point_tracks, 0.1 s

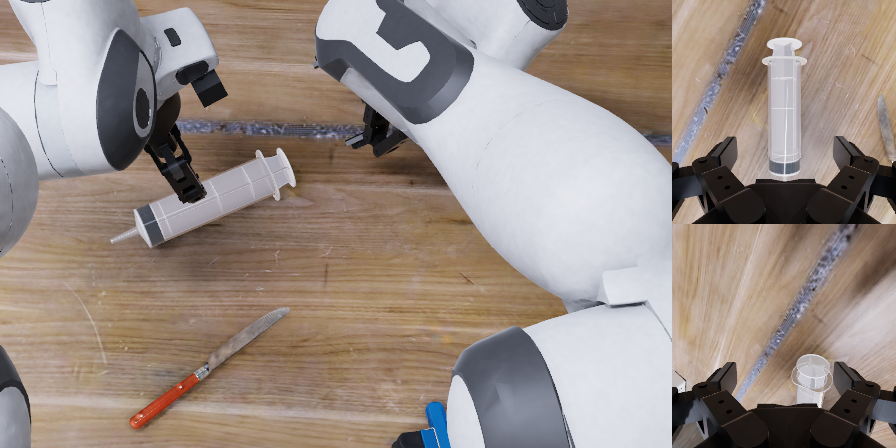R 3 -136 1125, -51 18 84, 39 92 4, 85. L -166 -67 1078, 17 39 90, 45 79 -42, 85. Camera 1047, 0 -47 -88
0: (399.8, 68.3, 1.024)
1: (320.4, 57.3, 1.123)
2: (356.9, 145.3, 1.127)
10: (140.4, 104.5, 0.970)
11: (198.3, 199.4, 1.056)
12: (160.5, 124.1, 1.101)

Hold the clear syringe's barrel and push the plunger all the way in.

0: (401.9, 68.2, 1.025)
1: (323.0, 57.5, 1.125)
2: (359.6, 145.2, 1.129)
10: (140.0, 104.6, 0.970)
11: (197.8, 199.5, 1.056)
12: (159.8, 124.1, 1.101)
